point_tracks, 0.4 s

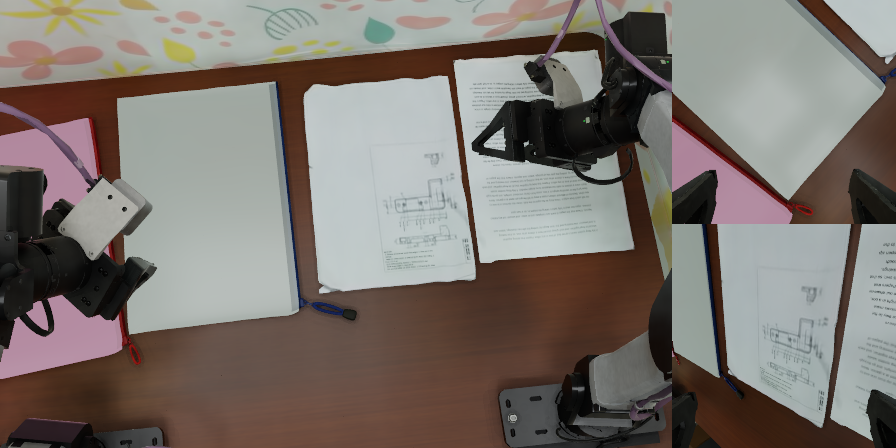R 208 -91 936, -64 14 76, 77 4 64, 90. L -236 31 850, 36 -10 93, 77 60 -23, 69. Camera 1018, 0 -25 -97
0: (595.2, 125.5, 0.845)
1: (477.9, 144.1, 0.901)
2: (534.6, 153.7, 0.971)
10: (45.4, 268.4, 0.738)
11: (151.0, 276.4, 0.840)
12: (94.4, 227.6, 0.860)

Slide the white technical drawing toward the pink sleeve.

0: (559.5, 128.6, 0.916)
1: (448.6, 145.2, 0.939)
2: (487.2, 163.9, 1.026)
10: (92.8, 270.9, 0.769)
11: (191.1, 288.4, 0.864)
12: (154.3, 231.9, 0.885)
